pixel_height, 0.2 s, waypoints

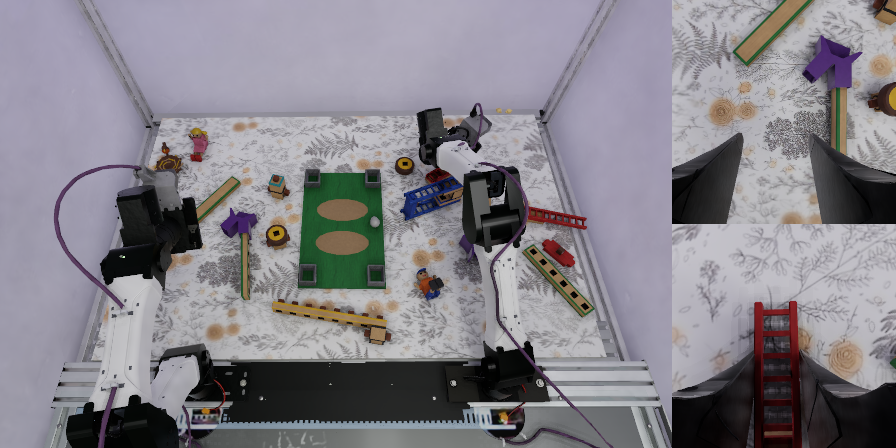R 333 923 746, 72 50 48, 54 1 -84, 31. L -326 772 440, -7 65 76, 99 -1 10, 53. Camera 944, -1 86 51, 100 1 0

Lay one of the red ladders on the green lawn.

R466152054503500502469 L192226181492511484501
